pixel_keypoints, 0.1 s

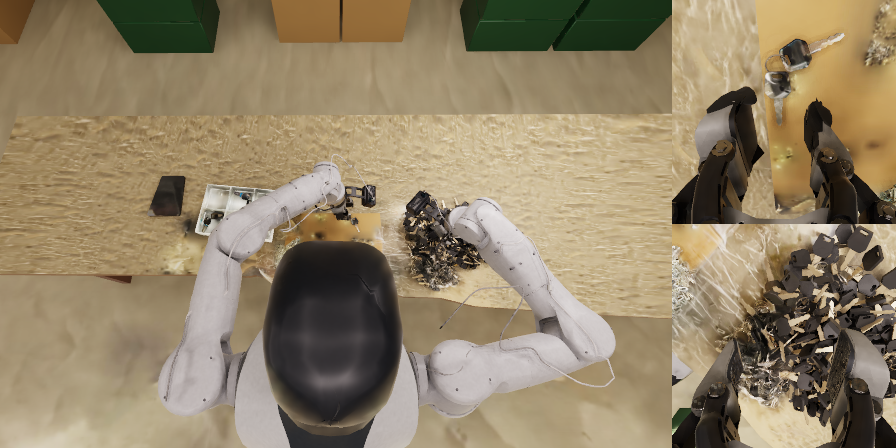R 289 7 1061, -25 6 97, 66 -72 21, 68. L 33 -40 1179, 27 32 91, -2 95 -32, 33. Camera 1160, -1 -33 -94

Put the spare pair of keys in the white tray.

R613500500584516501599490499 L501465520510498517509472520
